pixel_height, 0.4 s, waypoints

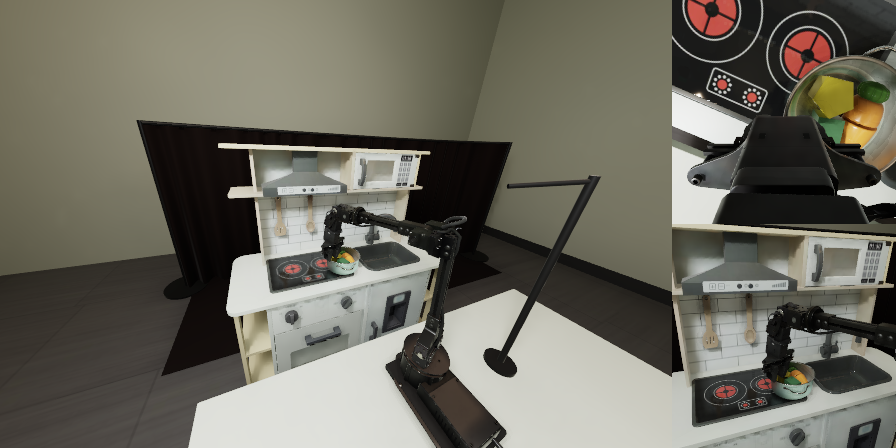R -2 333 560, -11 99 10, 69 0 72, 20. Camera 405, 1 37 93, 100 -4 0

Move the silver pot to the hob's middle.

R331264040499499499498
